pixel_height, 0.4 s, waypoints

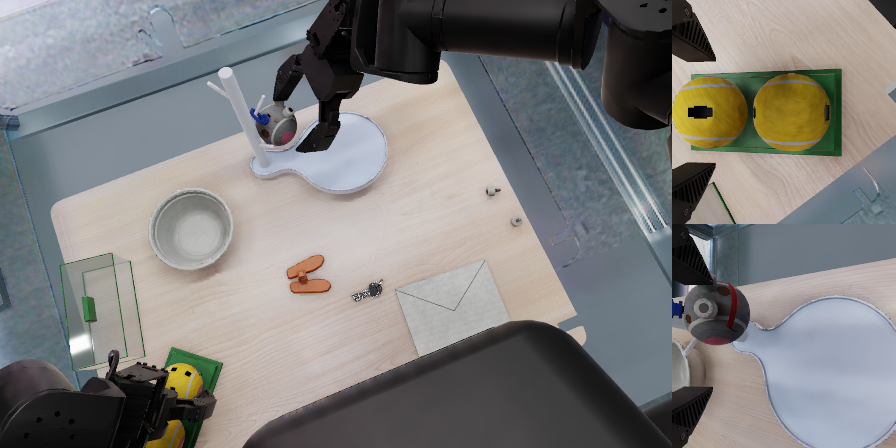R -77 778 368, -49 85 -21, 40 0 -92, 93. L -253 847 -50, 3 99 12, -96 -1 28, 92. Camera 904, 0 97 25, 100 0 0

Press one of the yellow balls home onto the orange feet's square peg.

R291129123500500500499 L180386042500500500501
